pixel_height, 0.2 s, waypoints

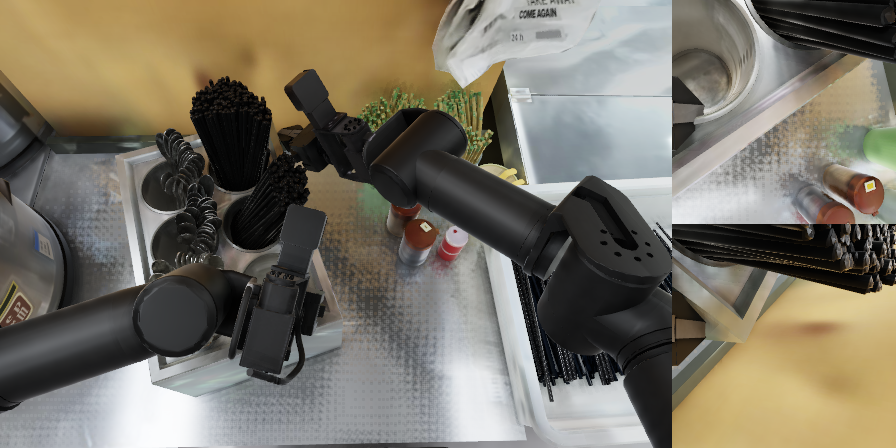R -88 664 489, -63 57 54, 64 -2 77, 0. L -52 660 195, 8 91 40, 96 3 -26, 0. Camera 864, 0 90 43, 100 0 0

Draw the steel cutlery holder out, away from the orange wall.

R278140205499497502500 L309309196495505497500
